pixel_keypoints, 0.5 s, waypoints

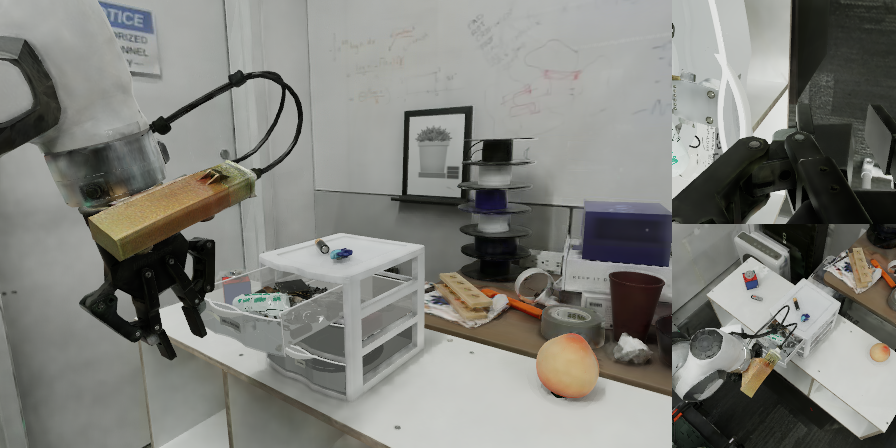R -166 121 453, 20 90 38, -60 42 -68, 36. Camera 339, -4 -98 -19

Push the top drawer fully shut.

R343504574399623567357668566
